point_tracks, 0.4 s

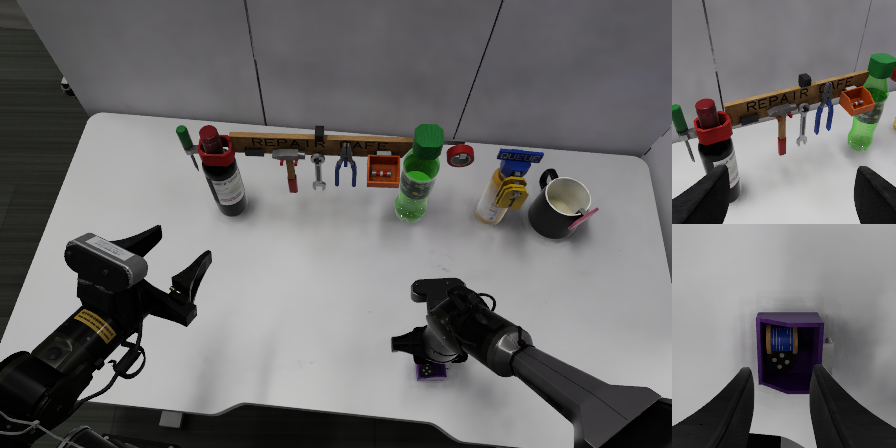R 156 203 860, 1 40 92, 100 -2 0, 29. L -193 31 654, 43 -59 68, 89 41 -21, 68. Camera 938, 0 -46 -89
0: (446.6, 334.9, 0.750)
1: (417.9, 350.6, 0.860)
2: (448.3, 350.1, 0.860)
10: (106.4, 319.1, 0.572)
11: (208.0, 264.6, 0.645)
12: (148.5, 234.5, 0.664)

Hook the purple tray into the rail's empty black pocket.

0: (451.7, 336.7, 0.734)
1: (421.1, 348.9, 0.846)
2: (451.3, 348.2, 0.847)
10: (104.9, 321.9, 0.570)
11: (206.8, 268.0, 0.644)
12: (146.6, 235.9, 0.660)
